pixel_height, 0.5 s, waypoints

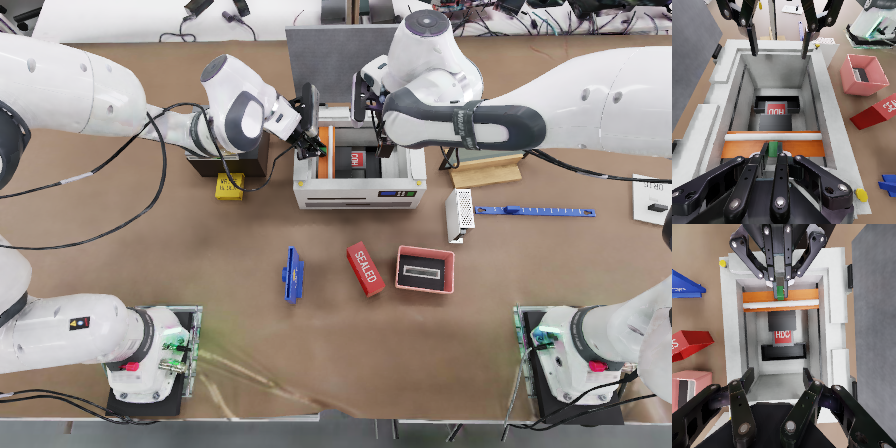R 95 750 475, -11 99 2, 6 -1 100, 75. L -61 806 483, 53 85 0, 0 0 -100, 14. Camera 938, -2 95 32, 100 2 0

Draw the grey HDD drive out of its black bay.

R372148148498494503501 L321151132500500500486
